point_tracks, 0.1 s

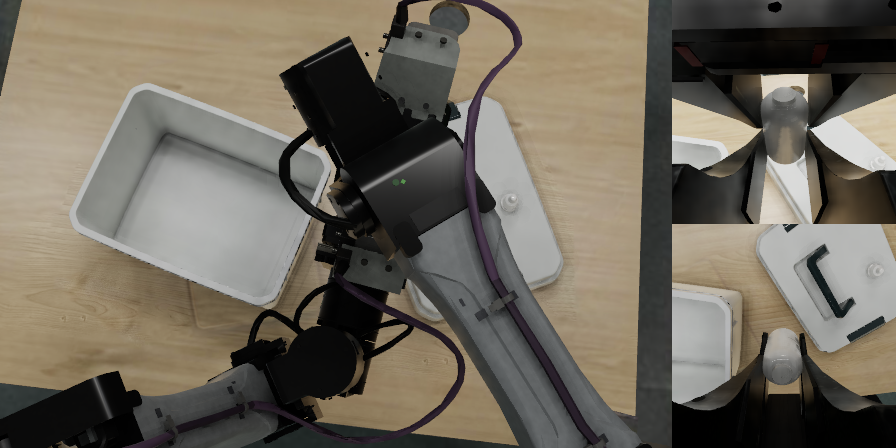R 47 -45 760, 14 -26 96, 97 24 -7, 30. L 47 -34 794, 26 -96 12, 97 25 -6, 30. Camera 949, 0 -23 -97
0: (374.5, 206.8, 0.646)
1: (360.5, 169.4, 0.762)
2: (412.2, 182.2, 0.759)
10: (352.7, 308.9, 0.779)
11: (408.9, 195.9, 0.793)
12: (359.2, 183.1, 0.795)

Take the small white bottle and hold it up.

0: (374.5, 206.8, 0.646)
1: (351.7, 167.3, 0.763)
2: (420.8, 184.2, 0.758)
10: (351.5, 308.7, 0.780)
11: (392.8, 191.9, 0.793)
12: (373.0, 186.8, 0.795)
